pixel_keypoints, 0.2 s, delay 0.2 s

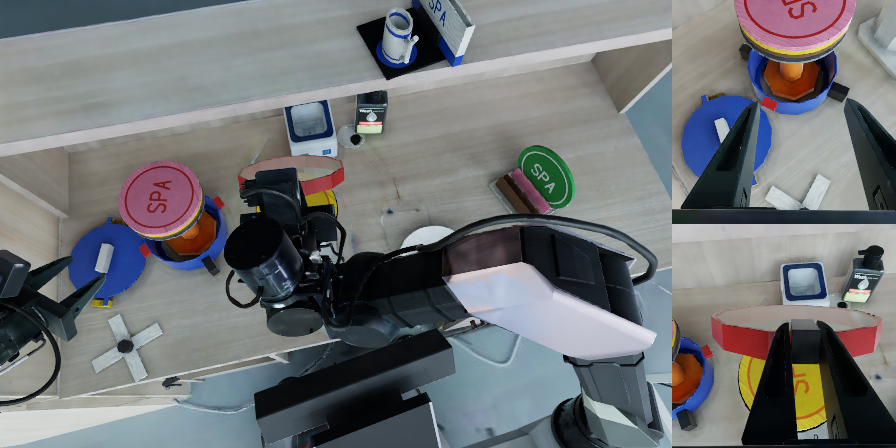R -61 -48 554, -10 -75 66, 99 -10 3, 14. L -345 64 585, 38 -55 74, 90 42 -15, 50. Camera 792, 0 -36 -93

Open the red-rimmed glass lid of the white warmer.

R450461483436363485459359485 L162669500269589499225553501
